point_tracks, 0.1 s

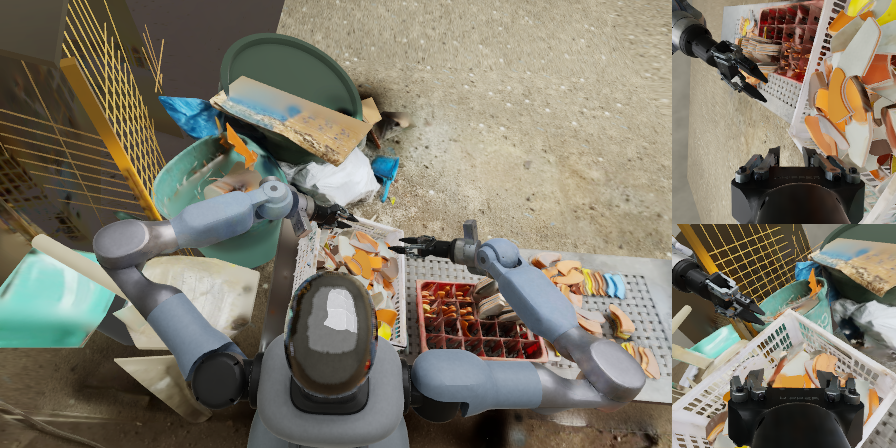R 182 60 1204, -83 -8 55, 55 -30 78, 71. L 51 -2 1199, 71 20 68, -66 54 53, 31. Camera 1447, 2 -53 -85
0: (434.1, 248.1, 1.137)
1: (389.3, 249.1, 1.168)
2: (402.2, 238.9, 1.239)
10: (324.1, 215.0, 1.118)
11: (347.2, 227.8, 1.213)
12: (358.6, 218.7, 1.186)

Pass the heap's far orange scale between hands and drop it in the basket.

done
